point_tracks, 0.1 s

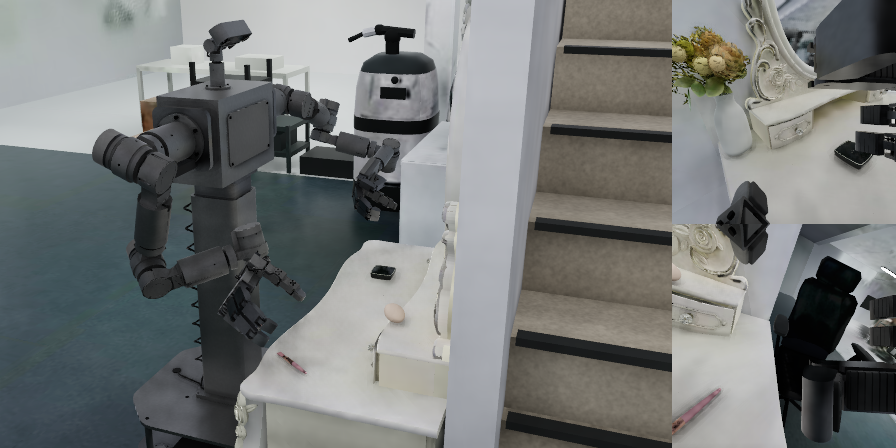R -117 192 1532, 89 42 -18, 41 -57 71, 124, tips -61 -28 152, -103 -170 146, -78 -190 142, -6 -90 64. L 164 -60 2299, 77 63 -11, -30 20 -93, 112, tips -60 53 145, -86 178 130, -65 205 125, -11 105 32. Camera 892, 0 -94 -34
0: (233.4, 289.2, 1.553)
1: (265.6, 336.5, 1.481)
2: (296.8, 292.3, 1.583)
3: (-0.061, -0.028, 0.152)
4: (-0.103, -0.170, 0.146)
5: (-0.078, -0.190, 0.142)
6: (-0.006, -0.090, 0.064)
10: (358.0, 182.0, 2.312)
11: (381.9, 209.0, 2.238)
12: (391.4, 201.7, 2.361)
13: (-0.060, 0.053, 0.145)
14: (-0.086, 0.178, 0.130)
15: (-0.065, 0.205, 0.125)
16: (-0.011, 0.105, 0.032)

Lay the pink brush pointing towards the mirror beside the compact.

0: (233.4, 289.2, 1.553)
1: (265.6, 336.6, 1.481)
2: (296.8, 292.3, 1.583)
5: (-0.079, -0.190, 0.142)
10: (357.7, 181.6, 2.313)
11: (381.3, 208.7, 2.237)
12: (391.3, 201.3, 2.362)
13: (-0.060, 0.054, 0.145)
14: (-0.086, 0.177, 0.130)
